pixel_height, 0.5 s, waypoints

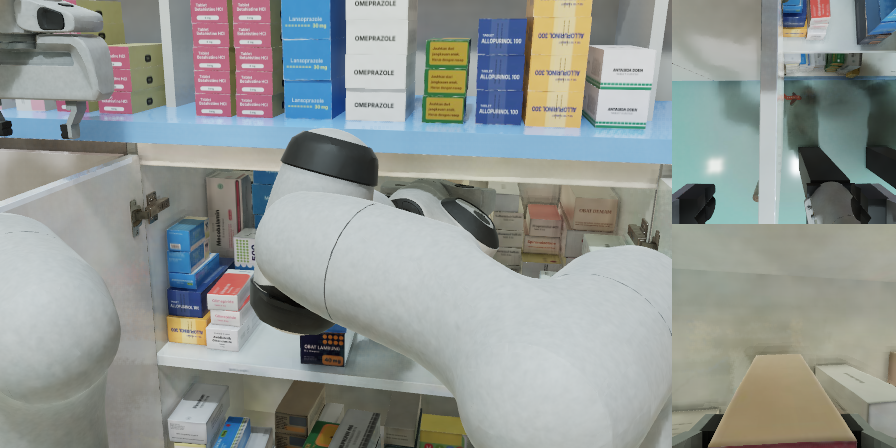R 200 304 1207, 36 7 93, 93 0 -36, 54. L -363 127 811, 0 100 -1, 98 0 -21, 78. Camera 563, 0 29 96, 100 0 0

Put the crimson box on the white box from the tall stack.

R413214253485501506497 L036128436500500500500
